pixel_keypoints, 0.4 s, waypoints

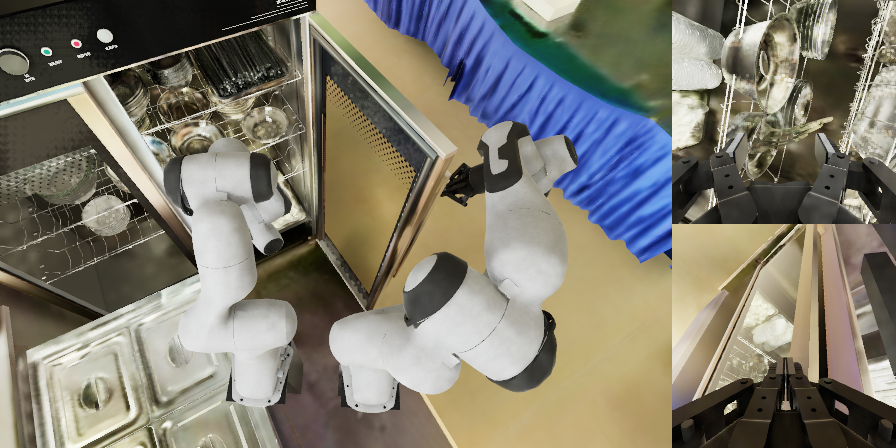R 305 -93 995, -57 19 80, -20 91 -36, 1. L -374 -87 1330, -54 -49 68, -34 -62 -71, 61. Camera 1259, 2 -48 -88

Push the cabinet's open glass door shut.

R630448485592465479592472481 L409496456387464452402487461
